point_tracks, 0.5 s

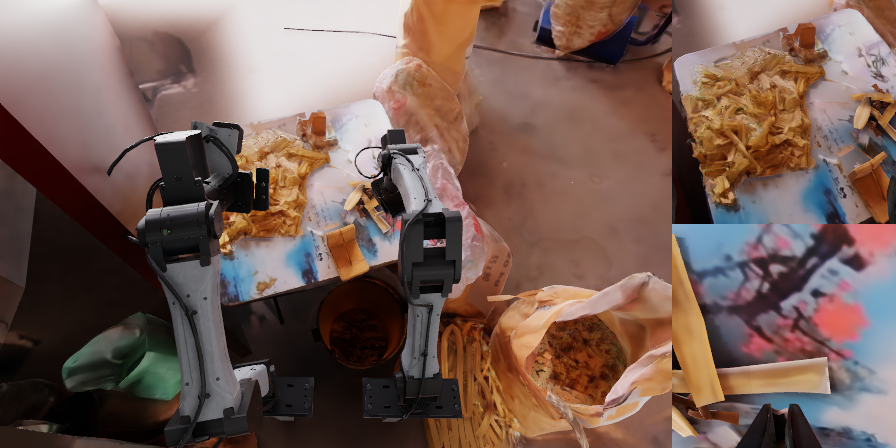R 134 -39 1054, -1 38 92, 50 80 -33, 9. L -172 -83 702, 8 -37 92, 99 10 -5, 98. Camera 974, 0 -48 -88
0: (395.1, 187.0, 0.943)
1: (385.3, 204.5, 1.059)
2: (391.3, 213.3, 1.050)
10: (209.3, 197.6, 0.591)
11: (269.5, 178.6, 0.699)
12: (201.3, 172.3, 0.705)

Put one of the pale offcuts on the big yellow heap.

0: (384.4, 177.4, 0.904)
1: (375.1, 192.7, 1.022)
2: (380.1, 200.5, 1.016)
10: (209.3, 197.6, 0.591)
11: (269.4, 178.6, 0.699)
12: (201.3, 172.2, 0.705)
